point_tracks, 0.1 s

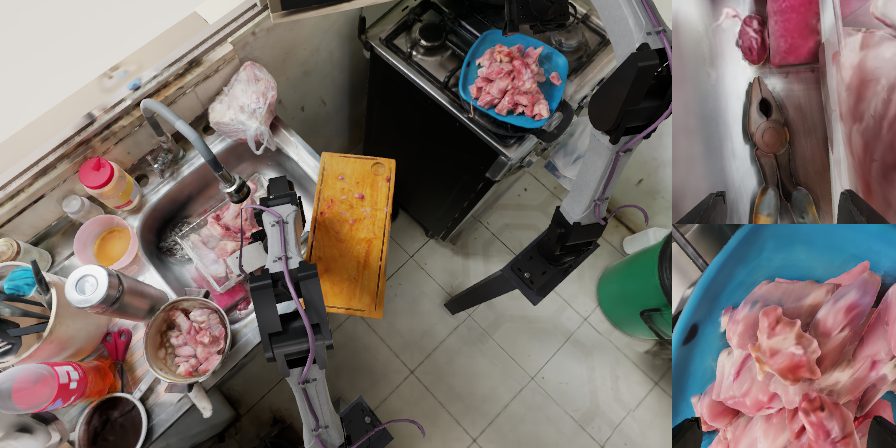R 393 -411 898, -2 6 100, 100 -7 3, 60. L -160 94 954, -39 51 77, -56 -79 24, 39. Camera 1064, -1 -31 -95
0: (551.4, -3.9, 0.778)
1: (502.6, 30.9, 0.896)
2: (539.8, 28.8, 0.899)
10: (280.3, 240.4, 0.862)
11: (258.2, 255.3, 0.961)
12: (271.9, 276.5, 0.947)

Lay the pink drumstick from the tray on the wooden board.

0: (551.3, -4.0, 0.778)
1: (502.5, 30.8, 0.896)
2: (539.9, 28.8, 0.899)
10: (287.2, 233.3, 0.840)
11: (257.1, 245.0, 0.932)
12: (265.9, 269.4, 0.917)
